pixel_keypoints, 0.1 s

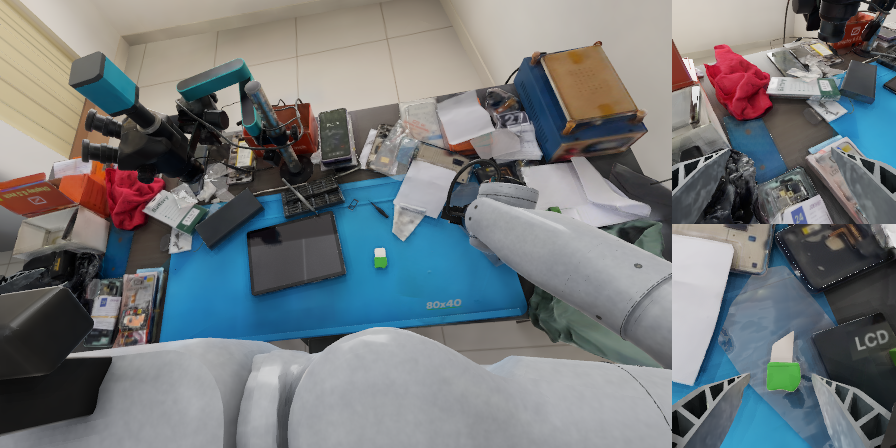R 303 -9 694, 26 0 97, 95 20 -25, 48. L -621 124 680, 42 -49 77, 90 31 -30, 83. Camera 709, -17 -37 -91

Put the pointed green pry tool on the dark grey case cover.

R645494503620491501649499504
